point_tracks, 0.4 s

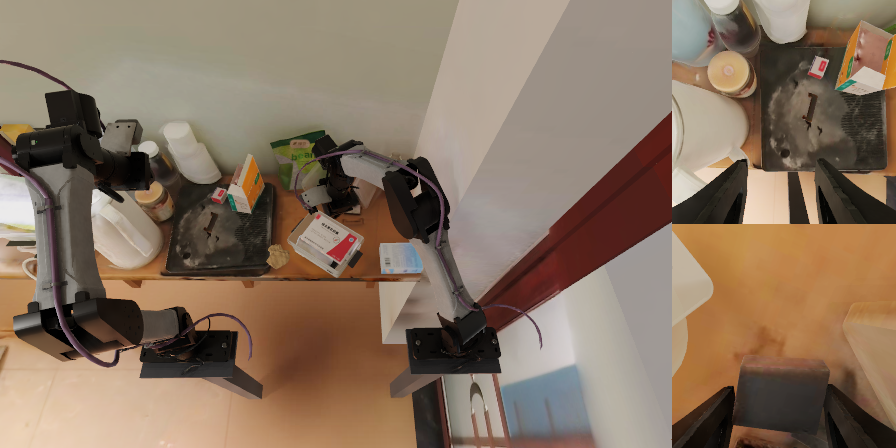R -13 -45 1070, -17 47 86, -38 -84 39, 49. L -394 -93 743, -4 2 100, 100 -2 4, 36. Camera 922, 1 -50 -87
0: (338.8, 185.0, 0.966)
1: (335.9, 218.4, 1.057)
2: (327.0, 198.7, 1.083)
10: (105.0, 167.1, 0.623)
11: (154.3, 177.3, 0.744)
12: (125.9, 177.8, 0.742)

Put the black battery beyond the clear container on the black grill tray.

0: (338.7, 177.5, 0.924)
1: (332.9, 206.4, 1.023)
2: (329.4, 198.7, 1.033)
10: (105.0, 167.0, 0.623)
11: (154.6, 177.3, 0.744)
12: (125.7, 177.8, 0.742)
